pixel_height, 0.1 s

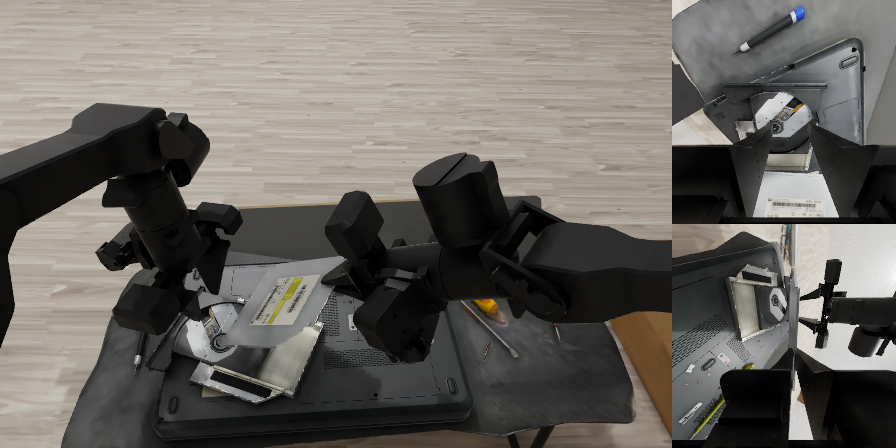R -4 414 336, -79 52 33, -48 -85 19, 1. L -167 487 363, 14 99 -5, 33 0 95, 40. Camera 583, 0 70 72, 100 0 0

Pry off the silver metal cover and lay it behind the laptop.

R359251160500512499499 L206302097501500500499
